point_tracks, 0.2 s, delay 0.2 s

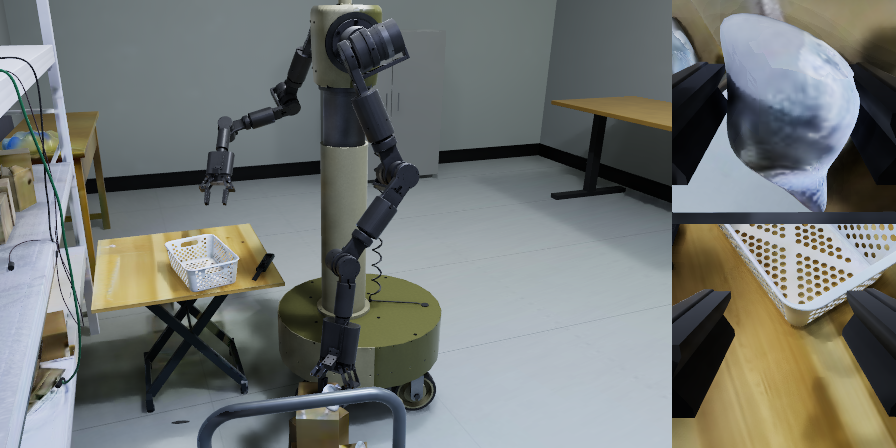R -434 -80 2133, -2 91 -42, -100 -1 4, 51. L -8 441 1493, -11 98 13, -86 -17 48, 51. Base. Camera 848, 0 -94 -34
0: (219.2, 173.0, 2.184)
1: (225.4, 202.0, 2.132)
2: (205.8, 201.8, 2.135)
10: (338.1, 353.3, 1.477)
11: (320.6, 394.4, 1.510)
12: (345.0, 403.0, 1.476)
base: (0.000, 0.000, 0.000)

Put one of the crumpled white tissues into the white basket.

0: (219.2, 173.0, 2.184)
1: (225.3, 202.0, 2.132)
2: (205.9, 201.9, 2.135)
10: (336.5, 352.0, 1.475)
11: (321.3, 394.1, 1.503)
12: (340.2, 400.9, 1.477)
